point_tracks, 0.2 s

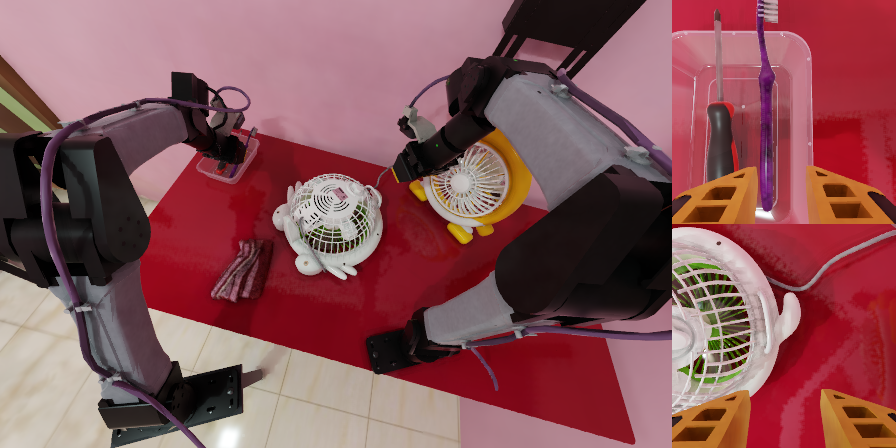R 157 -109 527, -35 29 89, 87 -25 43, 37. L -276 -191 647, 8 -4 100, 96 28 -7, 23. Camera 568, 10 -49 -87
0: (448.4, 142.8, 0.421)
1: (397.0, 177.0, 0.515)
2: (415.8, 172.9, 0.540)
10: (207.5, 139.9, 0.527)
11: (242.0, 155.9, 0.645)
12: (227.5, 151.8, 0.648)

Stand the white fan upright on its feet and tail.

0: (441.5, 146.3, 0.442)
1: (391.5, 179.2, 0.532)
2: (408.0, 174.4, 0.559)
10: (176.3, 143.3, 0.451)
11: (223.6, 156.3, 0.569)
12: (199.9, 150.7, 0.570)
